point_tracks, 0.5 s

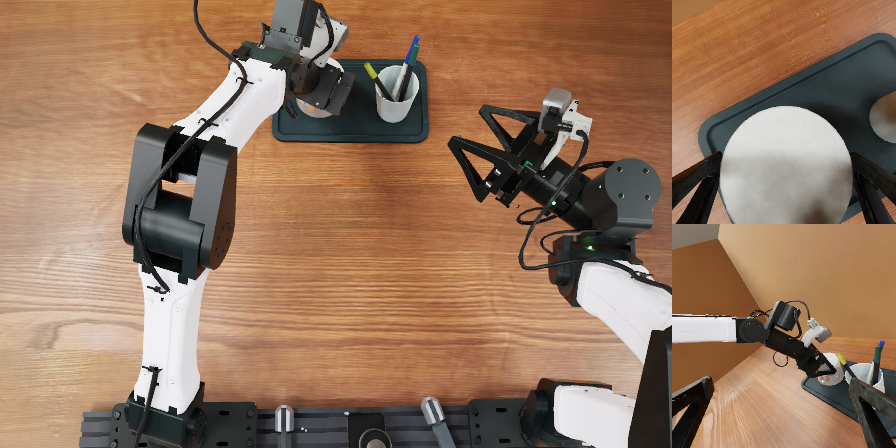R 167 -116 699, -79 -60 16, 52 -51 69, 93. L -28 -239 947, 26 -19 95, 88 46 -15, 93. Camera 881, 0 -32 -95
0: (557.1, 186.5, 0.681)
1: (456.0, 148.0, 0.661)
2: (489.1, 111.4, 0.738)
10: (294.9, 74.7, 0.833)
11: (349.1, 93.4, 0.938)
12: (289.3, 64.7, 0.955)

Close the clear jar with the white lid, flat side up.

0: (557.0, 186.5, 0.681)
1: (455.9, 148.1, 0.660)
2: (489.2, 111.3, 0.738)
10: (280.5, 72.4, 0.789)
11: (339.1, 92.6, 0.894)
12: (276.4, 62.5, 0.911)
